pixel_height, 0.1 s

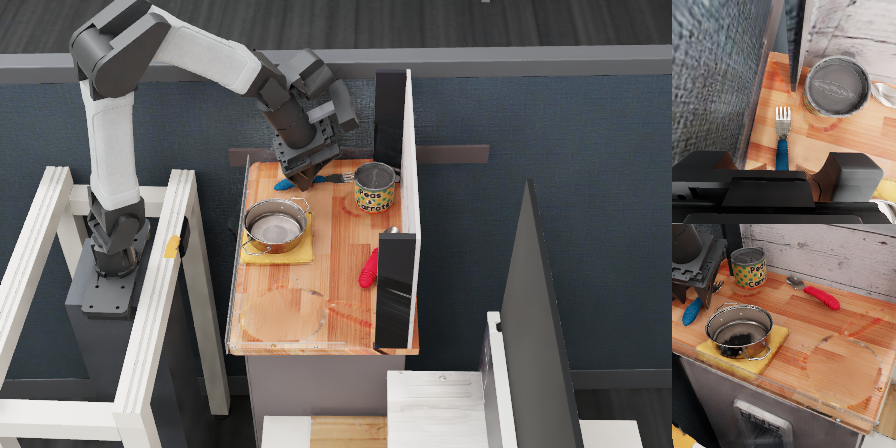R -69 1070 1154, 38 91 18, 21 10 -97, 45. Camera 1093, 0 72 70, 100 1 0

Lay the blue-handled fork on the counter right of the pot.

R300180015499498500501
